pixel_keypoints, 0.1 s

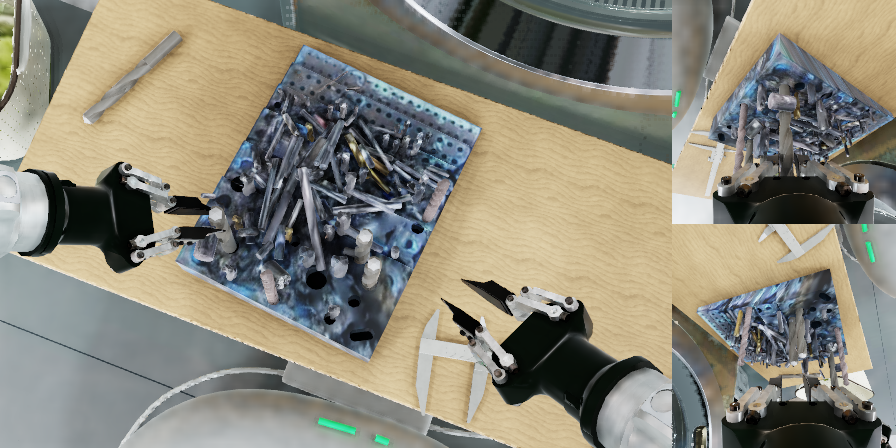R 106 61 734, -49 -35 80, -72 67 -15, 23. L -115 -2 815, 67 4 74, -19 -96 21, 16. Camera 1221, 0 -21 -98

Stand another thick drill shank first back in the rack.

R721706500643579501604636500 L270490504378483501381513505
